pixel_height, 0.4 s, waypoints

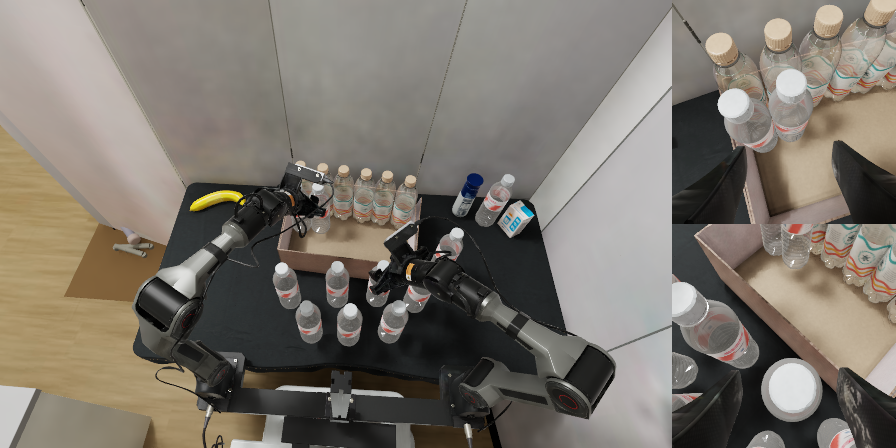R 113 832 395, -40 78 48, 78 1 63, 63. L -87 794 567, 24 75 61, 92 2 -39, 61. Camera 1057, 0 85 53, 100 0 0

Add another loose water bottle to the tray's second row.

R384267215499501499442 L283240264496515502501
